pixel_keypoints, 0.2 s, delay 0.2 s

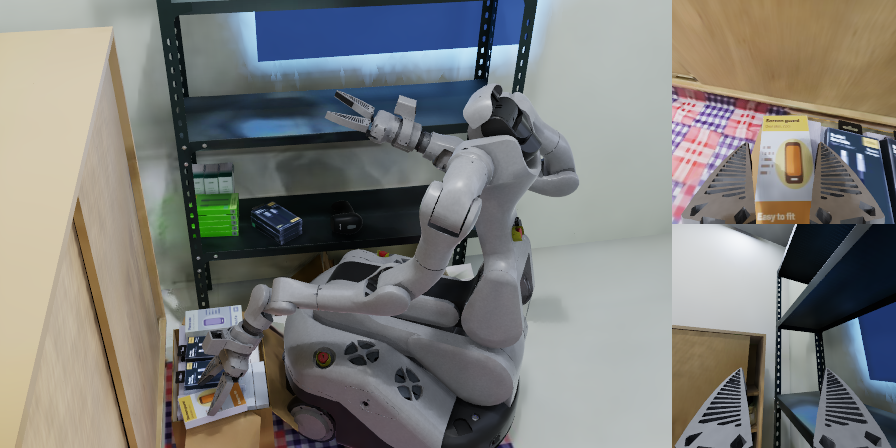R -5 -314 1868, -93 -38 -5, 18 -56 81, 119. L -343 460 1889, -52 80 30, -37 -53 76, 102. Camera 1710, 0 -83 -56

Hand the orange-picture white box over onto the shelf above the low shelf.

R540349500493341498503306502 L393711503367739501378784505
